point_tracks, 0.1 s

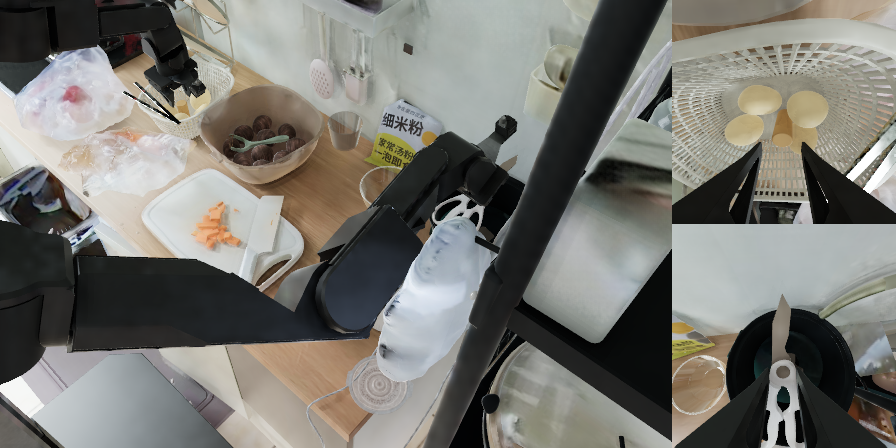R 260 -65 1015, 47 20 86, 66 57 -50, 30. L -365 -295 1350, -2 53 85, -67 62 -41, 45. Camera 940, 0 -63 -78
0: (465.8, 167.2, 0.912)
1: (474.0, 179.6, 1.027)
2: (496.3, 194.7, 1.003)
10: (167.4, 57.2, 1.248)
11: (167.9, 104.7, 1.337)
12: (189.8, 89.8, 1.363)

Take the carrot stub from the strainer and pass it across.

0: (475.1, 161.5, 0.906)
1: (488.5, 176.8, 1.015)
2: (502.4, 187.4, 0.999)
10: (166.6, 57.7, 1.249)
11: (167.3, 105.3, 1.337)
12: (189.5, 90.2, 1.363)
